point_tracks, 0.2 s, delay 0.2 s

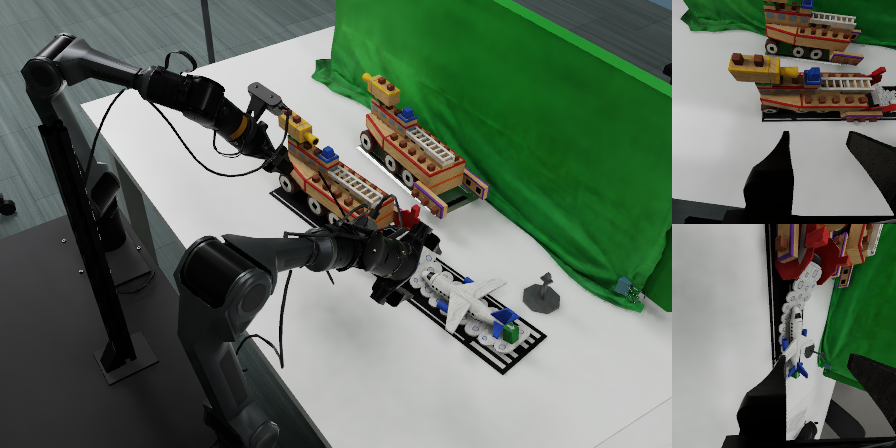R 139 78 1191, 51 23 83, 54 -84 -10, 80. L -116 -124 1343, 45 35 82, 65 50 -57, 75. Camera 994, 0 -74 -67
0: (386.9, 256.8, 1.092)
1: (402.8, 295.7, 1.196)
2: (435.9, 245.6, 1.186)
10: (238.3, 128.6, 1.245)
11: (289.5, 169.8, 1.316)
12: (259.1, 147.1, 1.370)

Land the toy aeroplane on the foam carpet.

0: (381.9, 262.3, 1.079)
1: (395.2, 305.9, 1.182)
2: (432.7, 250.8, 1.175)
10: (229.8, 129.4, 1.240)
11: (283.8, 172.7, 1.308)
12: (248.3, 146.2, 1.370)
